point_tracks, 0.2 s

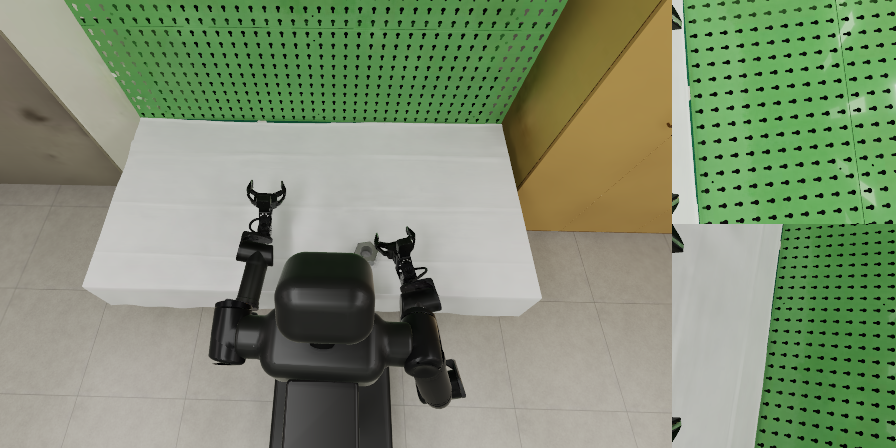R 201 16 1400, -19 -78 60, 98 -20 6, 105. L -265 -174 1456, -2 -92 39, 99 3 11, 105. Camera 1430, -1 -46 -89
0: (399.8, 255.1, 1.328)
1: (373.9, 231.8, 1.396)
2: (406.6, 225.0, 1.403)
10: (265.7, 207.1, 1.409)
11: (283.8, 179.7, 1.463)
12: (251.0, 178.3, 1.449)

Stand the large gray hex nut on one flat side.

0: (399.5, 263.6, 1.327)
1: (371.6, 242.7, 1.398)
2: (403.4, 233.5, 1.409)
